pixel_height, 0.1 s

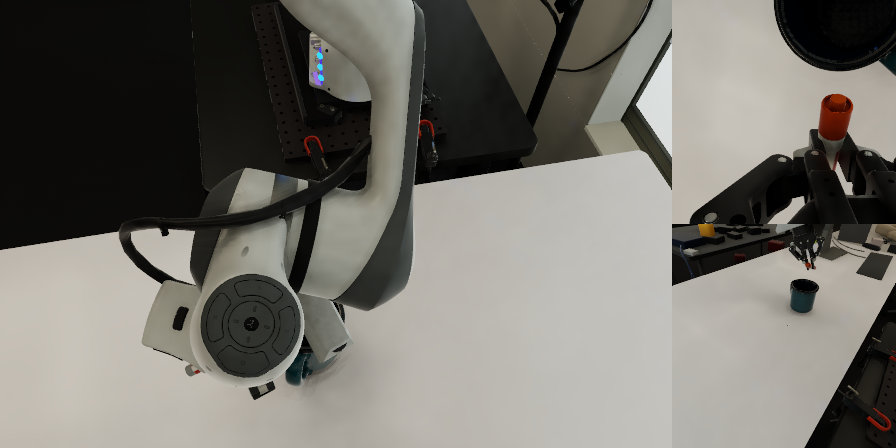R -123 686 288, -19 92 33, 45 38 -81, 17. Camera 816, 0 82 57, 100 0 0

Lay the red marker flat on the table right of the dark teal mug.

R223370108489522516483
